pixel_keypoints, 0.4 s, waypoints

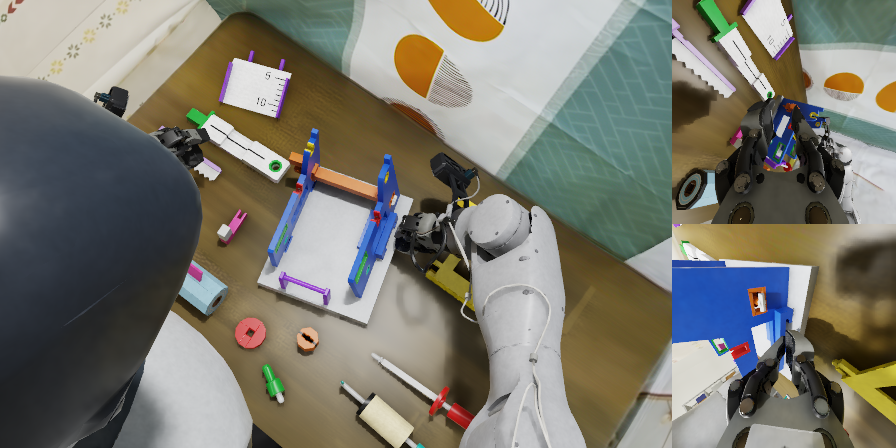R 106 15 1111, -55 0 83, 75 43 50, 0. L -221 -134 1059, 61 -32 72, 54 -50 -68, 21. Camera 1105, 0 -33 -94

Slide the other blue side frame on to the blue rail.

R605505498550503497561513499 L302404500369363498357388502
